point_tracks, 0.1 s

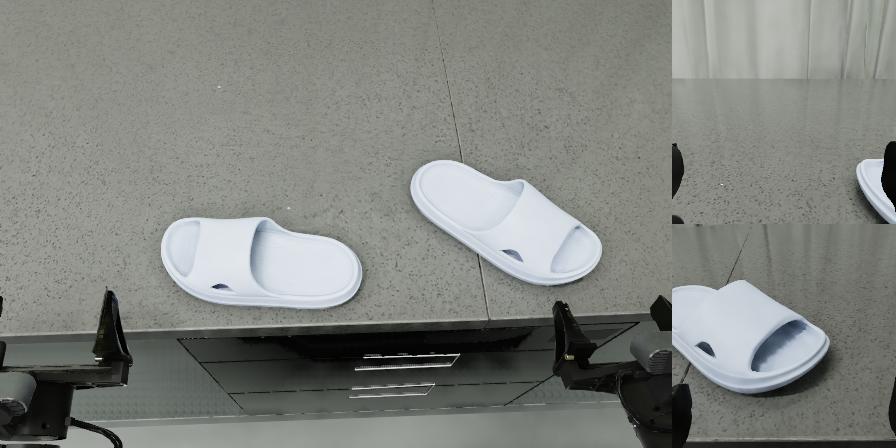R 284 88 589, -10 -72 69, 99 -3 11, 100. L -274 76 552, -4 -90 43, 100 -1 6, 100. Camera 633, 0 -45 -89
0: (669.8, 420.4, 0.506)
1: (556.1, 312.4, 0.582)
2: (665.1, 306.9, 0.595)
10: (28.6, 433.5, 0.500)
11: (116.1, 301.0, 0.556)
12: (-11.2, 303.5, 0.548)

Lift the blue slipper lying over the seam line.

0: (680.0, 385.8, 0.476)
1: (551.3, 288.9, 0.561)
2: (653.0, 297.5, 0.589)
